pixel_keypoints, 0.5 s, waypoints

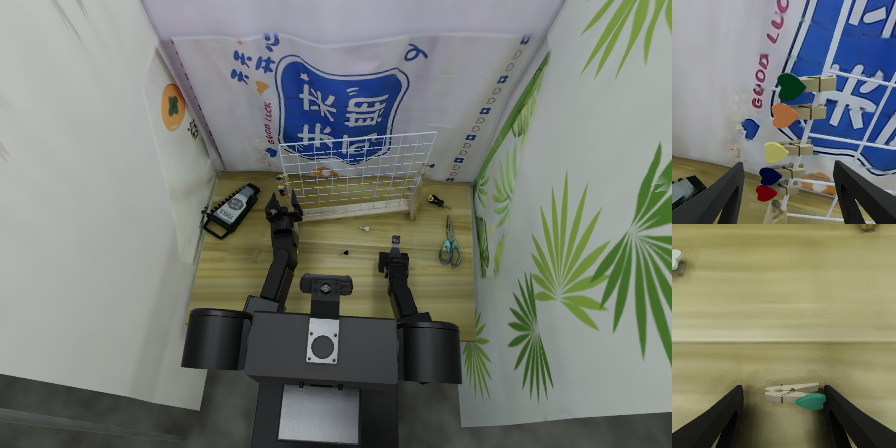R 205 119 1466, 4 -25 97, 100 6 -3, 53. L -169 -95 1288, -8 -90 42, 97 -16 -16, 61. Camera 1365, 1 -47 -88

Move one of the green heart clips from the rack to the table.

R563549452547527453571529453 L449505501462452500436460501
